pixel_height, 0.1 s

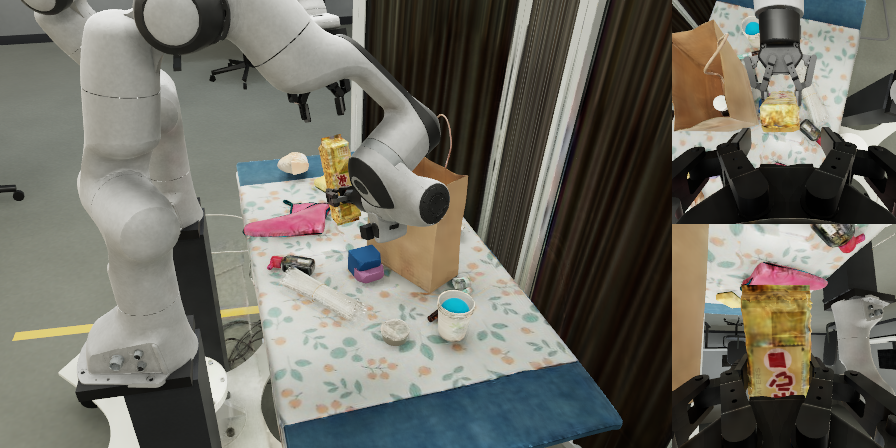R 15 590 1040, -45 38 81, -87 0 -49, 51. L -26 437 1098, 18 93 -32, -88 1 -48, 70. Camera 818, 0 55 84, 100 0 0

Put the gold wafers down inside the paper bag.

R341189232500501501500 L325114380500500500501
